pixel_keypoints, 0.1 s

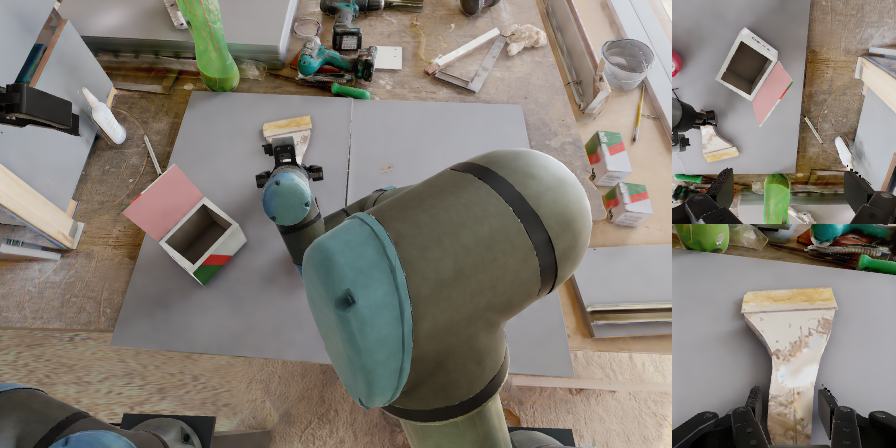R -103 -120 886, -8 -28 96, 99 -13 5, 49. L -347 -116 452, 1 -1 100, -100 -4 1, 88. Camera 765, -2 -46 -89

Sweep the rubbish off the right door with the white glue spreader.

R453432492448420494461418491
